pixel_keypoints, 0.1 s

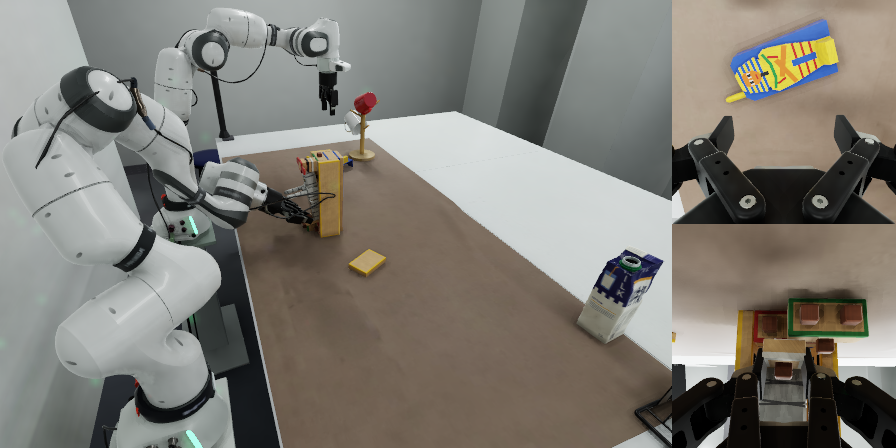R -90 -20 1153, 79 35 51, -31 -49 81, 31. L -33 -472 1531, 0 85 53, 39 49 -78, 87. Camera 647, 0 -85 -53

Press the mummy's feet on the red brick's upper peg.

R440468508473492517471487495 L492290500
